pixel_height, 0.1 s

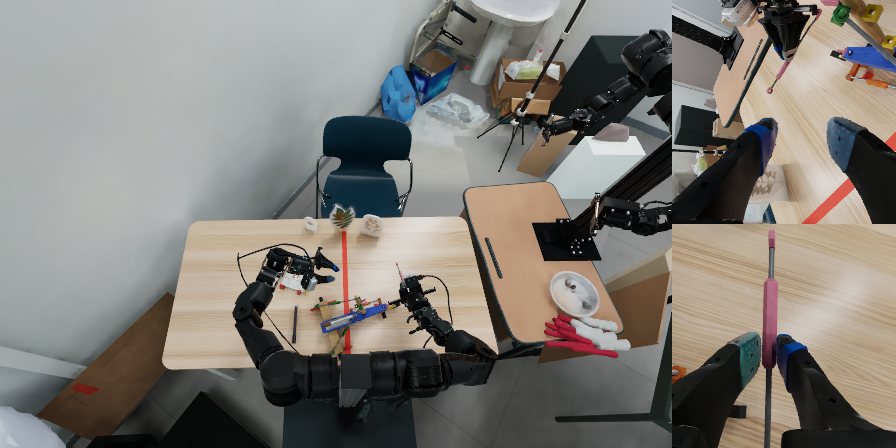R 255 1210 446, -17 59 79, 96 -10 28, 9. L 5 1094 433, 93 35 -10, -35 79 -51, 33. Camera 1329, 1 87 50, 100 -1 0

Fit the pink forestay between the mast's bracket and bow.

R399283141509485496491 L338272246509505501501
